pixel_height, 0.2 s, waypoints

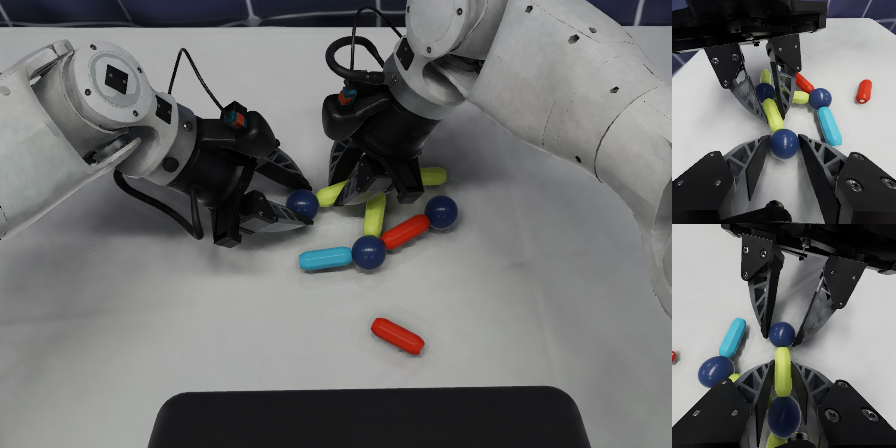R -6 830 475, -46 87 -17, -35 0 94, 18. L -54 831 457, 70 72 0, 0 0 -100, 34. Camera 854, -2 89 46, 100 2 0

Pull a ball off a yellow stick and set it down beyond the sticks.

R345189023500500501488 L298204023500500500487
